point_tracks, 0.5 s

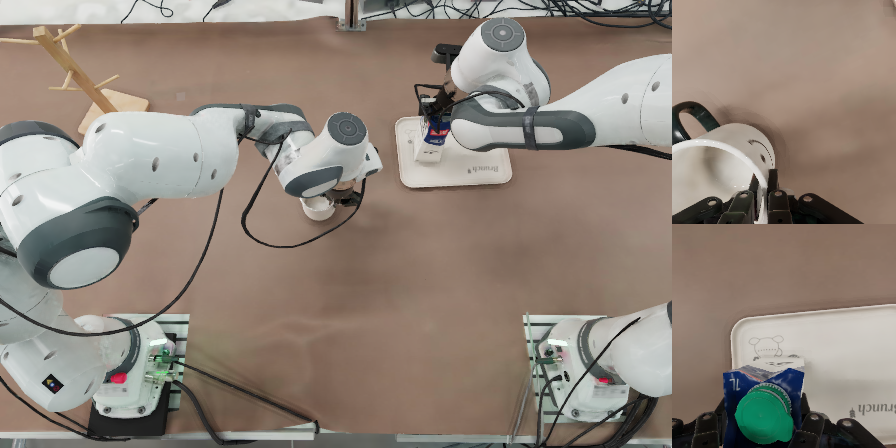R 253 -258 1018, -6 15 99, 100 6 6, 53. L -4 -55 1043, -7 30 95, 93 38 -5, 6. Camera 1052, -1 -32 -95
0: (456.1, 97.1, 0.899)
1: (424.4, 117.9, 1.016)
2: (453.5, 120.1, 1.020)
10: (337.9, 183.4, 0.929)
11: (339.0, 204.1, 1.043)
12: (329.6, 200.4, 1.044)

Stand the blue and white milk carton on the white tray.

0: (456.1, 97.2, 0.899)
1: (432.4, 118.5, 1.017)
2: (445.6, 119.5, 1.019)
10: (340.7, 180.5, 0.946)
11: (341.4, 200.4, 1.060)
12: (334.1, 197.8, 1.061)
